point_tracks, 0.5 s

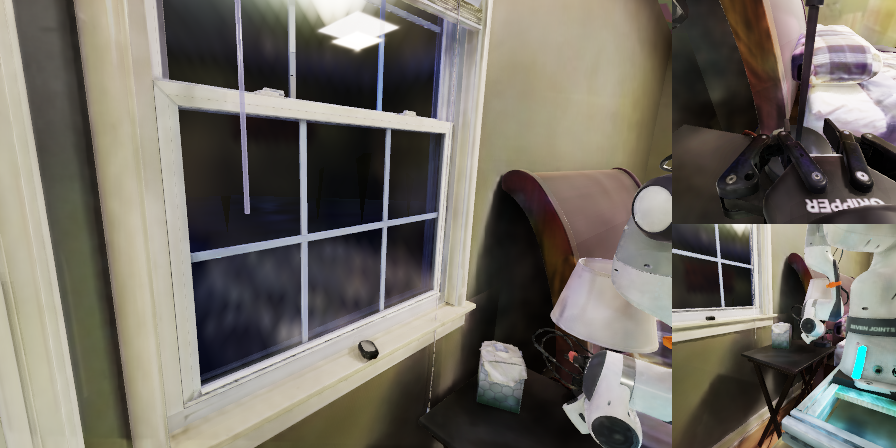R 726 428 882, 60 9 80, 79 13 -61, 50. Camera 680, 1 -98 -20
0: (606.8, 396.8, 0.786)
1: (587.9, 377.0, 0.903)
2: (621.0, 387.8, 0.860)

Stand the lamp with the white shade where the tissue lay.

0: (603.7, 395.6, 0.809)
1: (585.0, 376.7, 0.926)
2: (617.1, 387.3, 0.885)
